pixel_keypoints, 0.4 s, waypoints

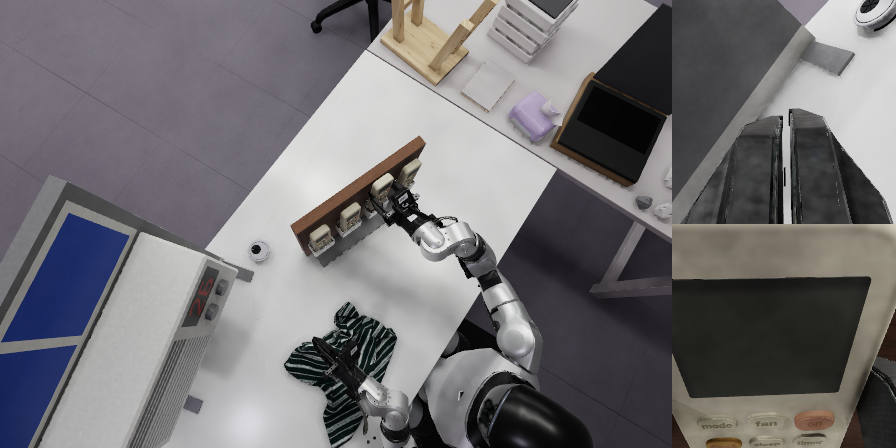R 98 -77 840, -55 -68 49, 81 -57 13, 46. L -45 266 876, -73 -59 36, 59 -26 77, 0. Camera 1089, 0 -23 -97

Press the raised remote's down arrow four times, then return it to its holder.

R578506541540457540548449533 L520733501483672503478678503
